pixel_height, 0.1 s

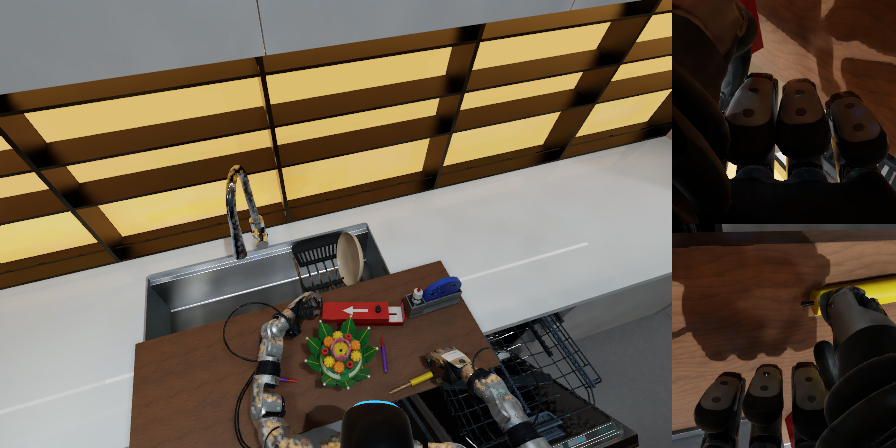R 257 990 281, -44 88 -18, 36 -1 -93, 26, tips 13 -87 144, 10 -124 142, 12 -90 92, 28 -90 92, 44 -95 87. L -51 985 462, 82 55 -12, 12 4 99, 0, tips -4 106 128, -7 116 128, 0 97 84, 14 99 85, 28 102 82. Camera 1038, -1 78 63, 100 1 0

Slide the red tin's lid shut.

R434372048500500500504t500500500i500500500m500500500 L328310049497506498500i500500500
